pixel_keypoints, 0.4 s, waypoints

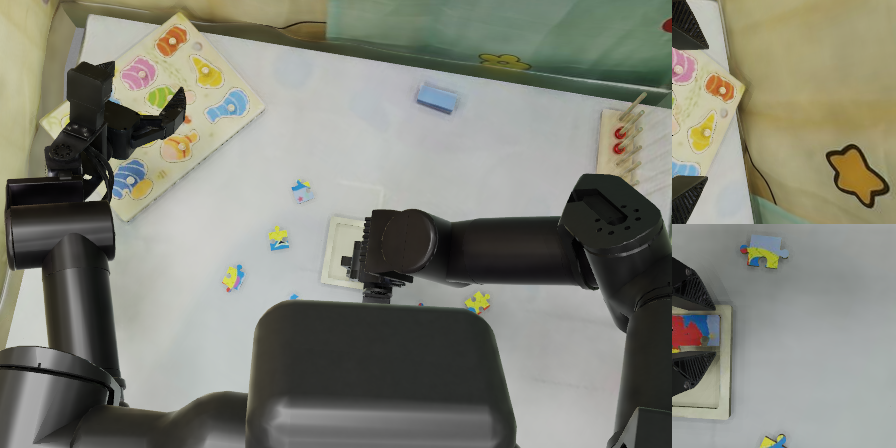R 62 78 1315, 0 15 99, -99 -14 2, 37. L -271 -218 1232, 29 -65 71, 93 36 -6, 103. Camera 1331, 0 -15 -99

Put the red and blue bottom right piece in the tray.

R544564501551579501528573500
